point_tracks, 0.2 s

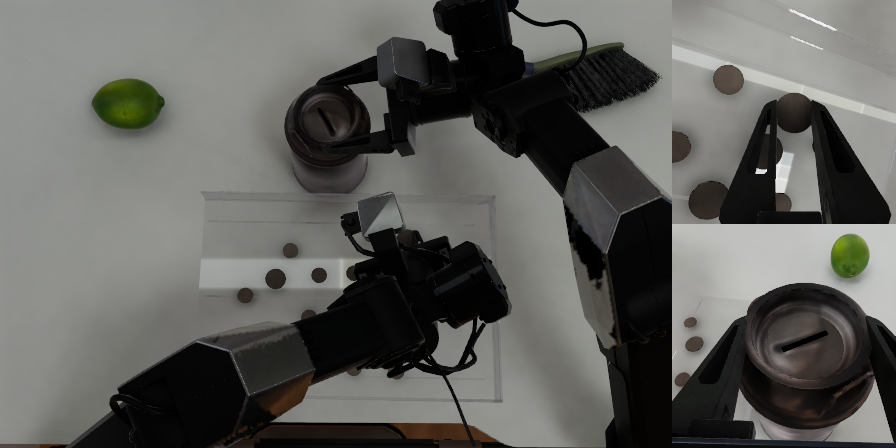R -4 -117 775, -96 16 24, -10 -97 24, 70. L 83 21 863, 7 -44 89, 93 -30 -22, 23. Camera 876, -1 -25 -97
0: (444.2, 91.9, 0.747)
1: (336.1, 154.1, 0.764)
2: (328.0, 75.6, 0.786)
10: (407.7, 295.3, 0.756)
11: (423.1, 236.3, 0.858)
12: (388.7, 246.9, 0.868)

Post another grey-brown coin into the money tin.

0: (444.2, 91.7, 0.747)
1: (335.6, 149.0, 0.765)
2: (328.4, 80.2, 0.784)
10: (380.8, 292.2, 0.732)
11: (406.8, 232.5, 0.832)
12: (382.5, 243.0, 0.844)
